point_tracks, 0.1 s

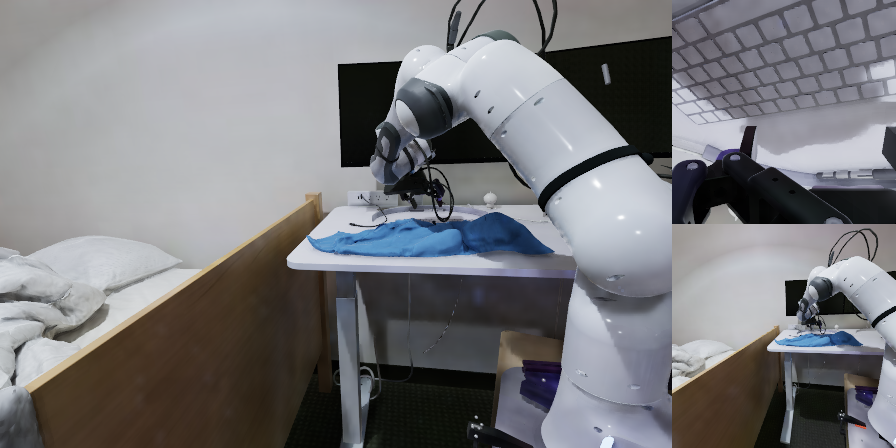R 319 -60 1179, 50 69 51, -75 5 66, 88. Camera 300, -5 -97 -24
0: (414.8, 180.1, 1.117)
1: (443.2, 205.1, 1.143)
2: (414.2, 207.8, 1.215)

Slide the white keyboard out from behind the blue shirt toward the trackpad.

0: (405.9, 178.6, 1.106)
1: (429.3, 204.2, 1.159)
2: (397.9, 208.1, 1.201)
